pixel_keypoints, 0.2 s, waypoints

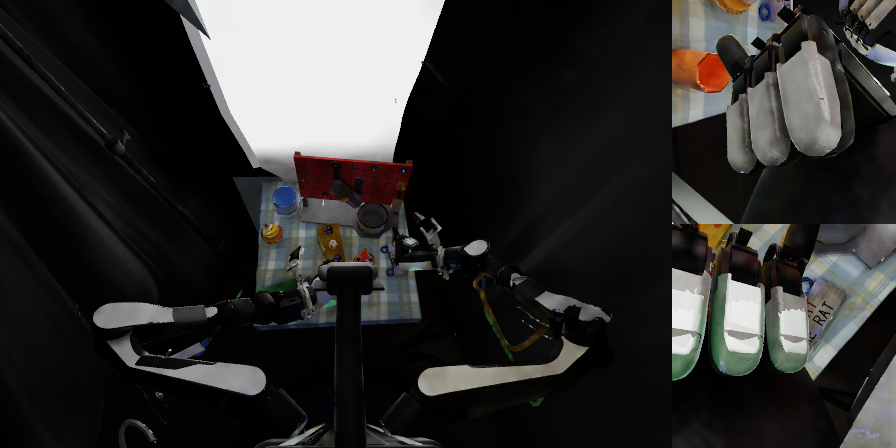R 198 2 1021, -5 -66 75, 75 -52 -40, 58, tips 48 120 71, 59 42 84, 27 85 -5, 45 78 -12, 57 81 -32. L -33 150 996, 2 26 97, 99 -17 3, 61, tips 35 -116 75, 39 -32 84, 18 -76 6, 34 -76 -8, 48 -75 -21. Camera 1076, -1 -47 -88

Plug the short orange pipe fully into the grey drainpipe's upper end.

R592552494570517499596496493t500500500i500500500 L493589501510588500484591507t500500500i500500500
